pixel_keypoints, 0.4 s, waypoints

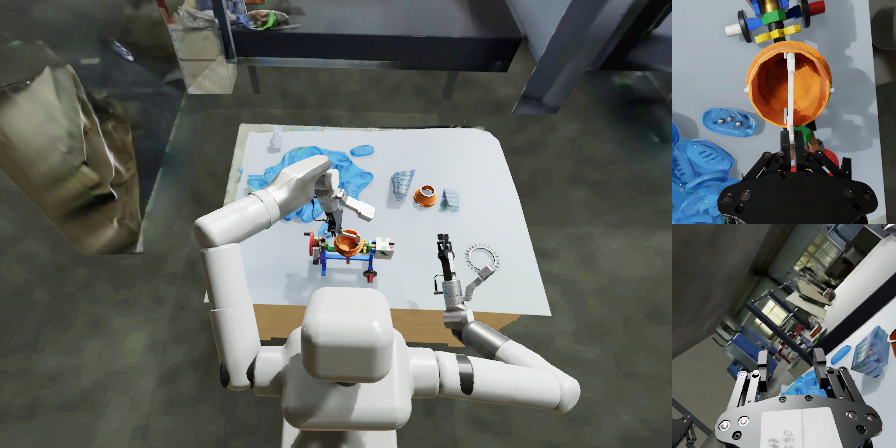R 350 49 1150, -11 -98 17, 59 8 80, 40. L 9 19 1165, 20 55 81, -27 82 -50, 4. Camera 1243, 1 -51 -86

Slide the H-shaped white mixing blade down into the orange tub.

R613577500603522497610523503 L495479506503513507504508503
